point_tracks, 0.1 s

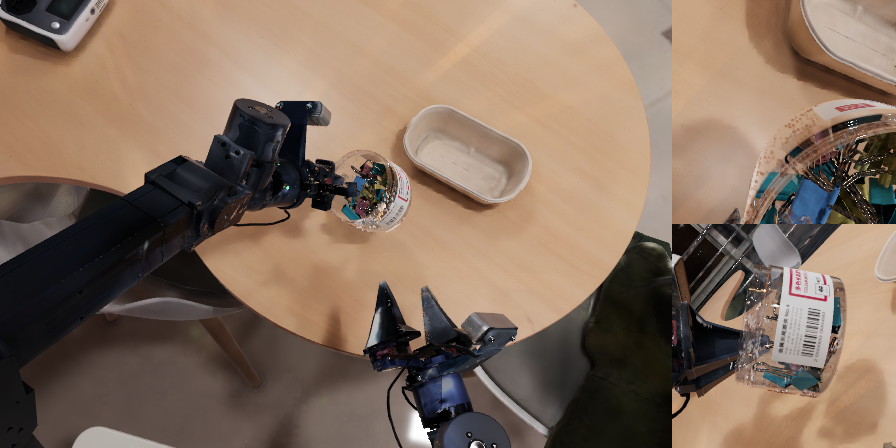R 84 87 633, -26 -87 42, 65 17 74, 88. L -2 -57 721, 61 -9 79, 79 19 -59, 13. Camera 760, -1 -36 -93
0: (441.7, 399.9, 0.582)
1: (380.5, 294.4, 0.593)
2: (431.0, 300.5, 0.673)
10: (271.9, 184.4, 0.626)
11: (344.2, 183.5, 0.711)
12: (325.1, 180.0, 0.730)

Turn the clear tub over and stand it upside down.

0: (441.7, 399.6, 0.582)
1: (380.5, 294.1, 0.593)
2: (431.0, 300.3, 0.673)
10: (261.7, 183.9, 0.623)
11: (337.4, 177.0, 0.703)
12: (326.4, 175.1, 0.716)
